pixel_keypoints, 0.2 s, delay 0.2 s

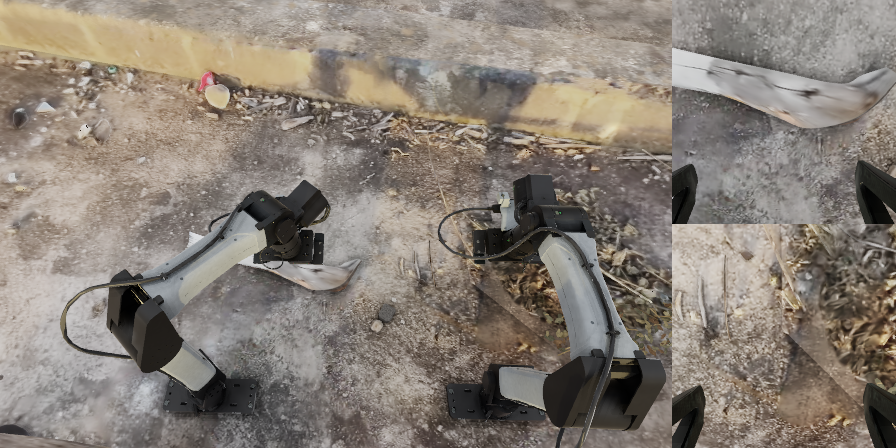R 350 63 839, 3 26 97, 100 0 -3, 97. L -97 69 866, 1 31 95, 100 1 -2, 97. Camera 941, -3 -56 -83

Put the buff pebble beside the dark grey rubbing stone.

R685525500633543500691543500 L446523488483542490428541492
